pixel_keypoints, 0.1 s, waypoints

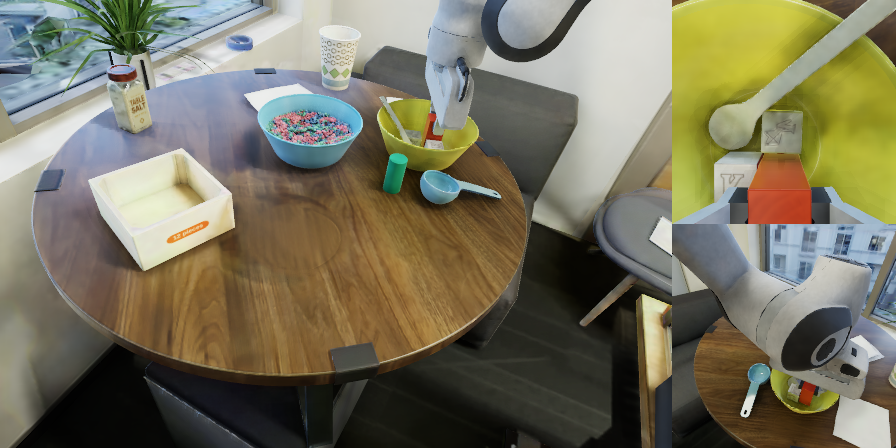R 176 -179 739, -8 74 66, 4 -66 75, 29. Camera 410, 9 -74 -67

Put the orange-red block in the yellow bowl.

R617247504601362500597338509
